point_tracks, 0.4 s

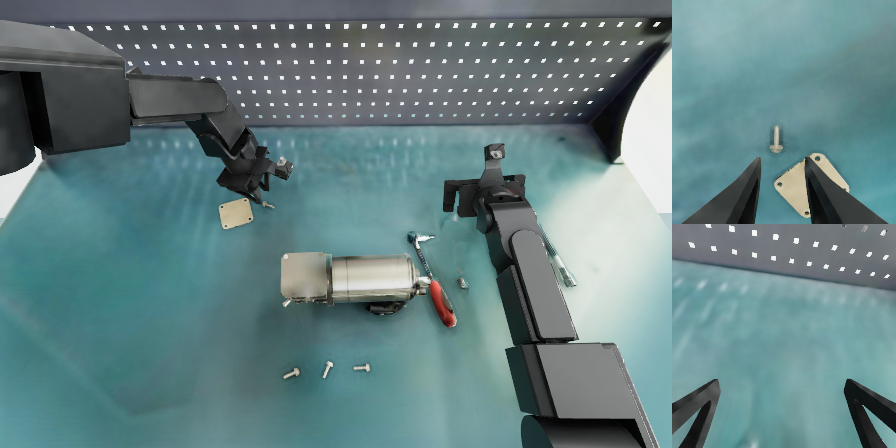R 290 -86 633, 8 -47 88, 99 -6 -13, 99. L -162 -65 643, 19 55 81, -32 82 -48, 34. Base. Camera 578, 0 -51 -86
0: (494.7, 207.4, 0.528)
1: (443.9, 185.7, 0.641)
2: (502.7, 181.1, 0.626)
10: (235.1, 152.1, 0.545)
11: (255.2, 203.5, 0.630)
12: (266.2, 184.3, 0.656)
base: (0.000, 0.000, 0.000)

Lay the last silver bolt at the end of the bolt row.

0: (494.6, 207.3, 0.528)
1: (443.7, 185.6, 0.641)
2: (502.8, 181.1, 0.626)
10: (236.6, 153.2, 0.560)
11: (255.9, 203.1, 0.645)
12: (266.3, 184.1, 0.671)
